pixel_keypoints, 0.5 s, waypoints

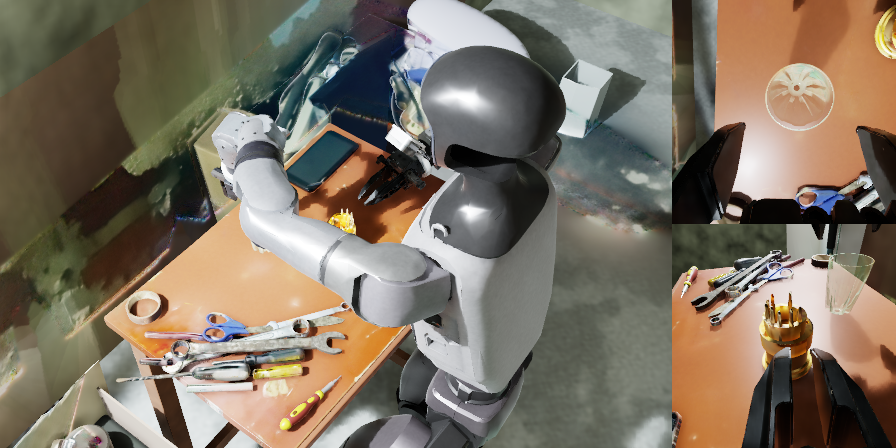R 50 -43 1338, -77 60 -23, -61 -58 54, 12. L -124 -30 1272, 8 53 85, 86 38 -32, 71. Camera 1049, -1 -66 -75

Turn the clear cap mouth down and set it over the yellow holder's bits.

R586396500536468501526454499 L410410510452481516396459510
